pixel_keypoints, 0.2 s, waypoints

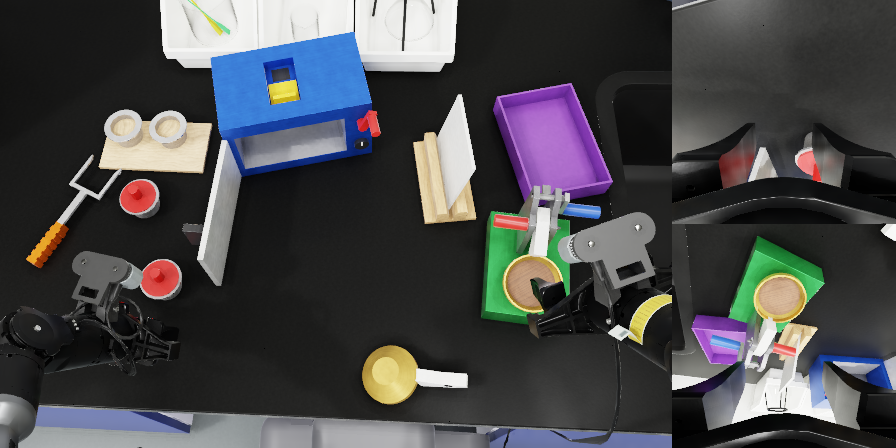R 258 60 674, -15 -21 97, -95 32 -8, 70. L -239 141 807, 33 9 94, -93 -16 34, 46. Camera 845, -5 -41 -91

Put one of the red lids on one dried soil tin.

R803639500769562500699600500 L282665565323660554363674549
